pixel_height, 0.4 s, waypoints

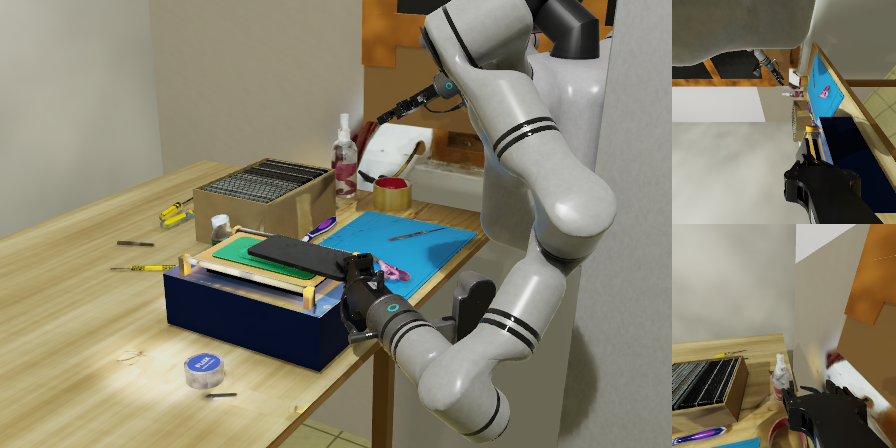R 121 377 1571, -67 56 49, 60 1 80, 64. L 13 424 909, -36 0 93, 0 100 0, 6. Camera 555, 0 37 93, 100 0 0

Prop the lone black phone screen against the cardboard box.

L339199189480518454494
